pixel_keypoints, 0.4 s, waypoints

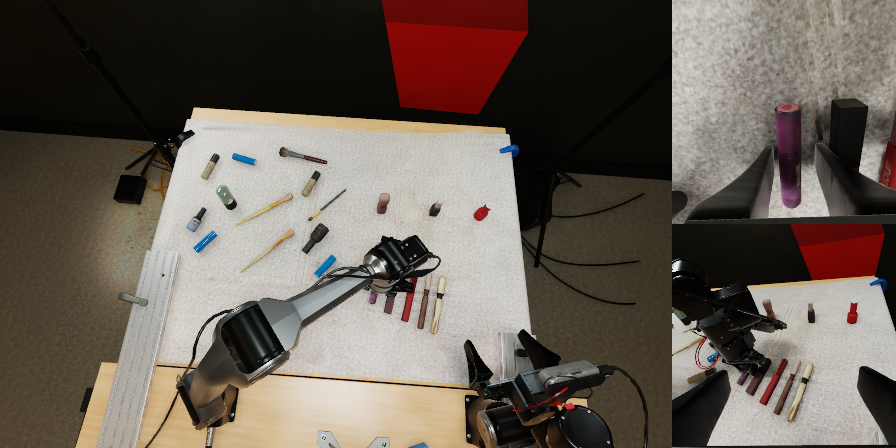R 277 205 645, -23 -68 70, 97 -10 21, 100. L 100 148 896, 0 34 94, 96 26 -10, 32. Camera 904, 1 -35 -94

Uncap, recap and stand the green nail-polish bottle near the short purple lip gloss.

R702785500629686500690668500 L542572447552591454527580458
